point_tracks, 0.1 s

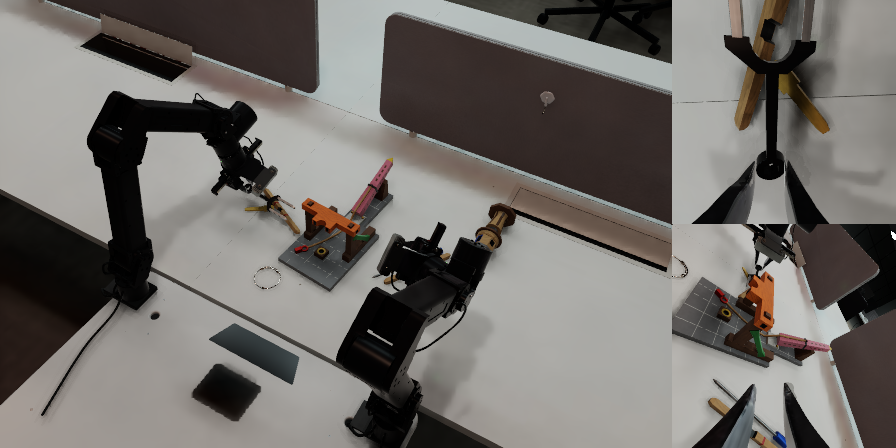R 124 49 1269, -53 -38 76, 42 -89 -14, 21. L -214 -93 1543, 19 54 82, -58 73 -35, 23. Camera 1125, 0 -67 -74
0: (438.7, 275.6, 1.178)
1: (394.4, 258.4, 1.272)
2: (403.6, 239.7, 1.266)
10: (230.4, 153.9, 1.445)
11: (240.9, 191.8, 1.536)
12: (252.2, 179.1, 1.551)

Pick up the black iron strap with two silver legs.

0: (438.7, 275.6, 1.178)
1: (394.4, 258.4, 1.272)
2: (403.7, 239.6, 1.266)
10: (229.0, 151.4, 1.437)
11: (242.7, 186.2, 1.532)
12: (247.9, 180.2, 1.539)
